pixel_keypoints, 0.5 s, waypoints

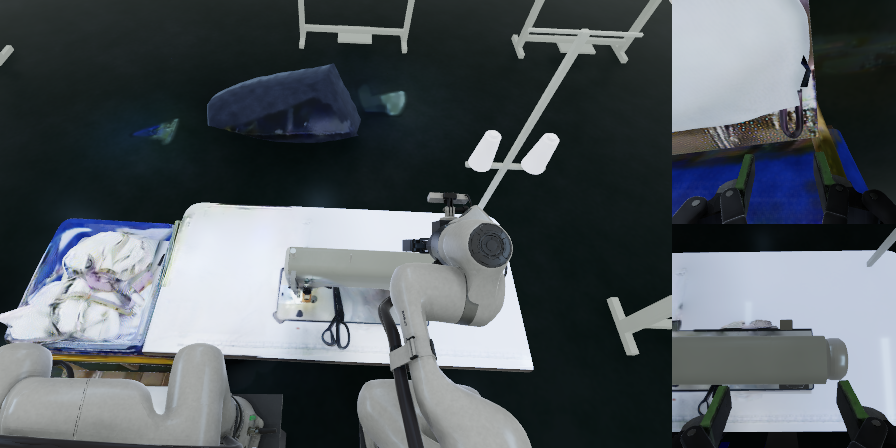R 228 54 920, -3 6 100, 100 2 3, 90. L -922 512 1248, 3 32 95, -99 -14 8, 55. Camera 1197, 2 -54 -84

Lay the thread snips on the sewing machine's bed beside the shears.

L208736558225729552243733555
